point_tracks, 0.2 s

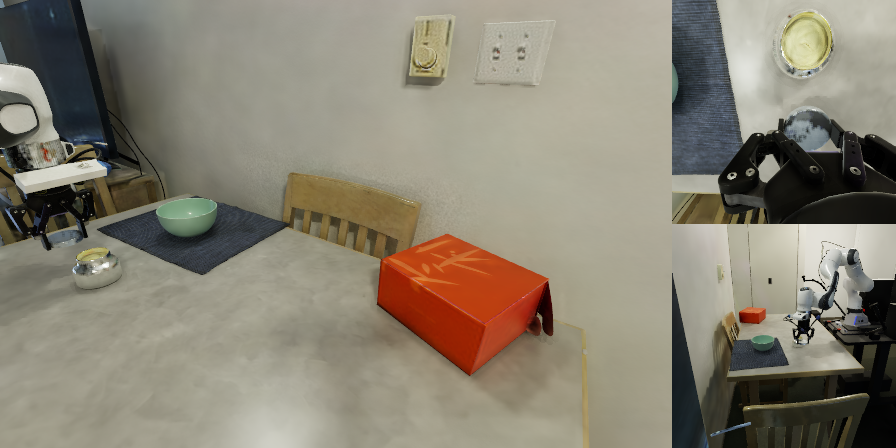R -590 35 722, -4 90 42, -55 33 -77, 63. Camera 414, 3 -91 -41
0: (47.5, 187.5, 0.671)
1: (87.0, 233.1, 0.754)
2: (42.1, 247.3, 0.690)

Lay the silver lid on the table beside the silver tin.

0: (55.7, 200.4, 0.698)
1: (83.4, 246.9, 0.763)
2: (60.8, 254.3, 0.730)
